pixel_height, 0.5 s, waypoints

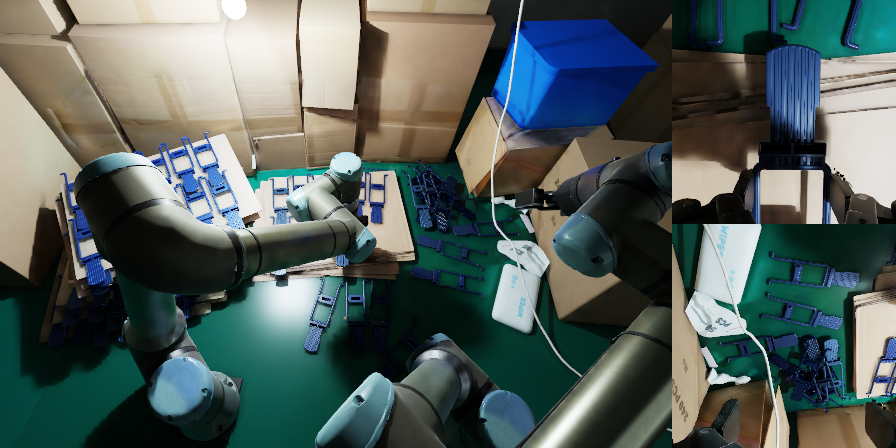R 429 582 448, 1 88 48, -100 -4 9, 88. L 37 915 590, 0 100 3, -100 0 2, 55. Camera 992, 2 82 57, 100 -2 0

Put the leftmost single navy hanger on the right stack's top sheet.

L342240055500500500517
